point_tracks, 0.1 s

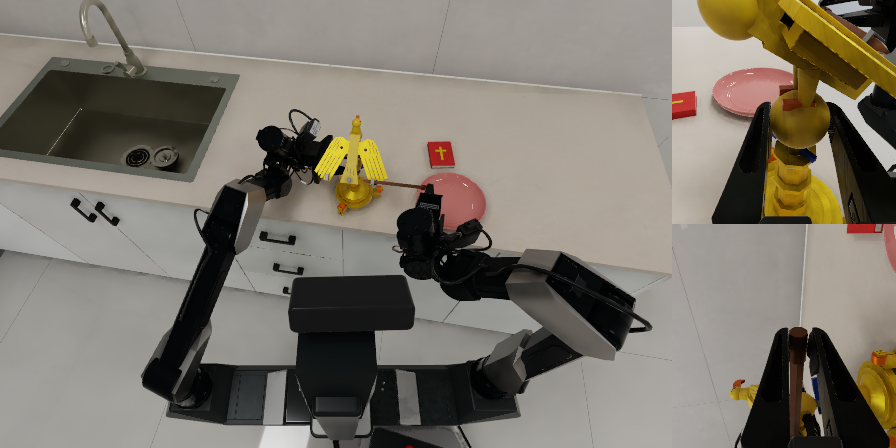R 192 -68 769, 25 -75 61, 1 64 77, 11. L 40 -137 851, 95 21 -24, -30 83 -47, 36. Camera 798, -2 -50 -87
0: (422.6, 235.4, 0.695)
1: (430.5, 185.6, 0.757)
2: (427.8, 196.0, 0.781)
10: (304.9, 155.7, 0.880)
11: (350.1, 173.5, 0.838)
12: (356.9, 155.1, 0.864)

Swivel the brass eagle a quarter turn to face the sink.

0: (418.5, 234.9, 0.697)
1: (426.2, 187.1, 0.763)
2: (424.5, 194.0, 0.778)
10: (304.9, 155.7, 0.880)
11: (352.4, 167.5, 0.846)
12: (354.8, 160.9, 0.856)
